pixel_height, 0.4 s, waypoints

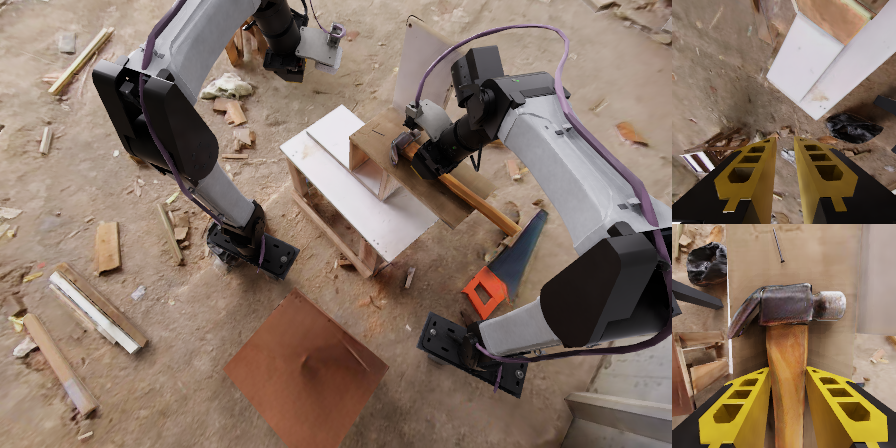R 168 528 356, -25 93 25, 73 1 69, 33. L -85 457 533, 15 94 30, -19 32 -93, 18. Camera 692, -2 92 39, 100 3 0

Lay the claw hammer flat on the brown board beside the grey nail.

R427162163501500501467 L300070236500500500501
